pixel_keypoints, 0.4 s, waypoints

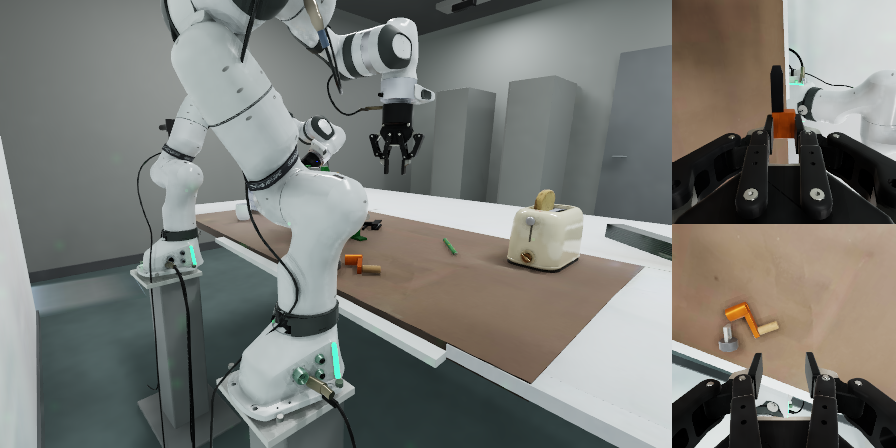R 152 -139 890, -1 98 21, 90 10 -42, 42. L -192 -167 1409, -62 69 -38, -48 -71 -51, 22. Camera 327, 0 -98 -22

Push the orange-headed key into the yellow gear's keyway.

R561348500548419498568419501 L478411489457430487459436479
